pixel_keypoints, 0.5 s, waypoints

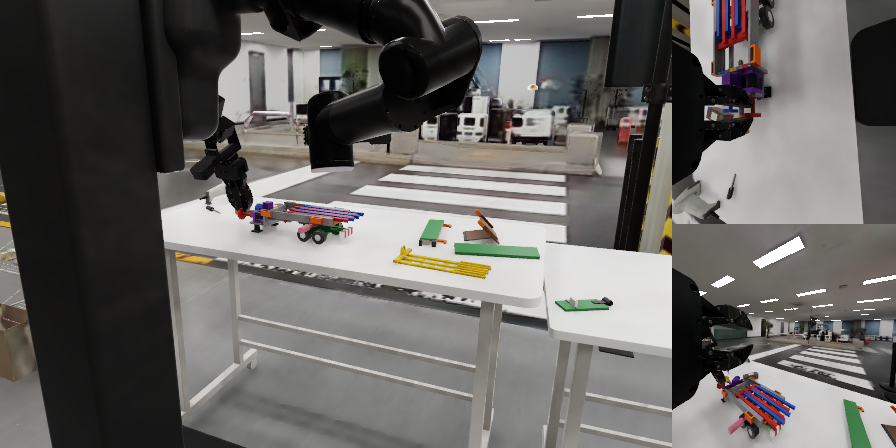R -23 -220 1163, -5 -20 98, 4 98 20, 26. L -279 -52 1441, 16 82 55, -89 -13 44, 19. Camera 412, 0 -96 -27

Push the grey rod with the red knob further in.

R492366500490348499491381501 L397411495402464496414466493
